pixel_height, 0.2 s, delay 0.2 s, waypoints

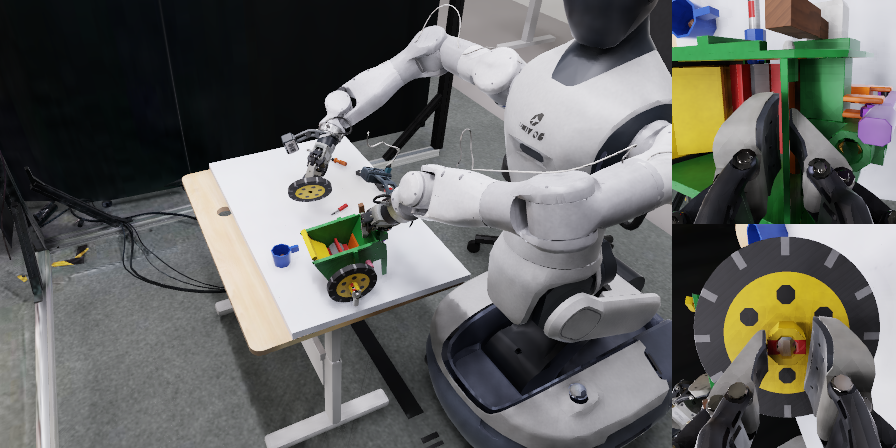R -75 852 1239, -37 50 -78, 15 86 48, 23. L 71 821 997, -48 76 44, 87 36 33, 4. Camera 971, 0 63 78, 100 0 0

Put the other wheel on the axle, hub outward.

R316200104469486504477 L365229148500500500496
